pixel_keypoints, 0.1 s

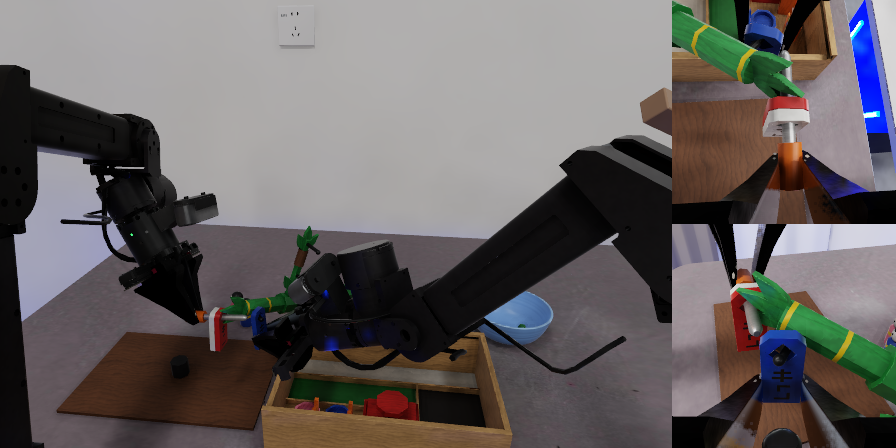R -93 147 604, -86 21 46, 38 -34 86, 23. L -186 117 598, 48 88 7, -16 17 -97, 13. Camera 478, 0 -93 -38

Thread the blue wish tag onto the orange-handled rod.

R507650493421676499434654485 L311515499352640509360632487
